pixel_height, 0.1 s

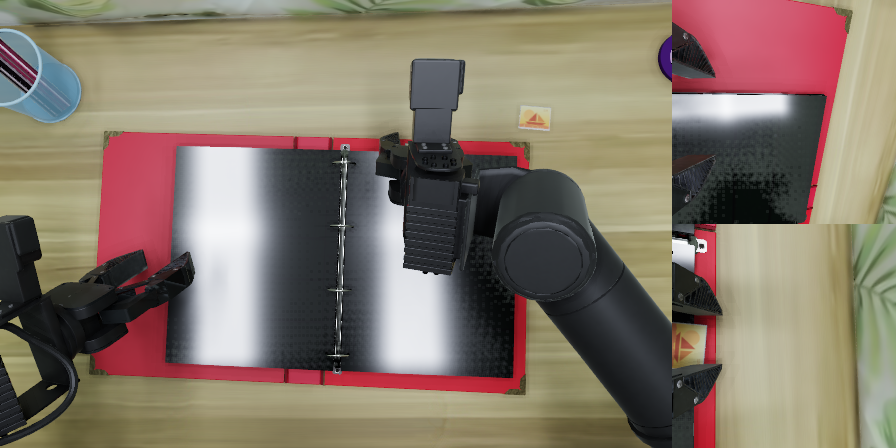R 78 699 141, 2 90 44, 100 0 -4, 46. L -238 666 -7, 36 83 42, 93 -38 -4, 70. Camera 720, -4 100 6, 100 4 0

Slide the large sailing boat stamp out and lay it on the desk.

R421144023500500500490 L165261054500500500499
